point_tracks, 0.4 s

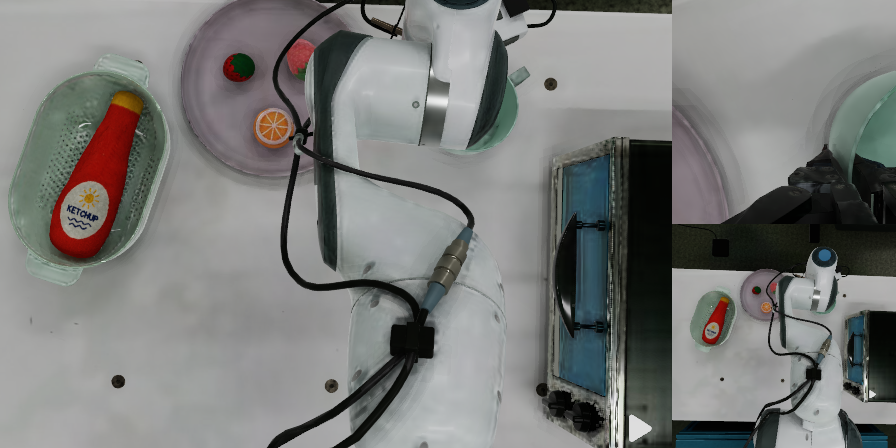R 128 -177 1017, 8 8 99, 93 36 -10, 5. Camera 1061, 2 -4 -100
0: (432.7, 71.1, 0.898)
1: (419.7, 93.1, 1.018)
2: (436.9, 99.3, 1.015)

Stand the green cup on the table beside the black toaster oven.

0: (431.9, 70.9, 0.898)
1: (419.3, 93.2, 1.018)
2: (435.7, 99.1, 1.016)
